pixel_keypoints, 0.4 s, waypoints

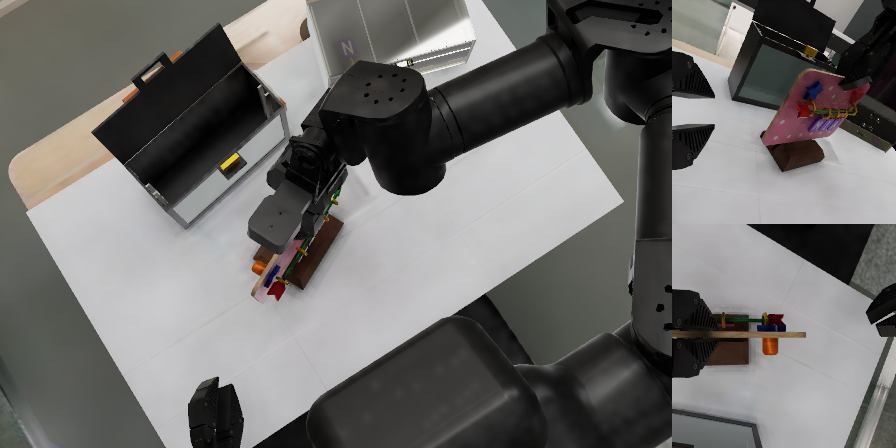R -55 3 1170, -15 42 90, -85 -51 10, 6. L -161 227 1186, -4 -81 58, 57 46 68, 25. Camera 1338, 0 -16 -99

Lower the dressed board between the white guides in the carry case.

R421330359416415374404399374 L379869500392756499372742501
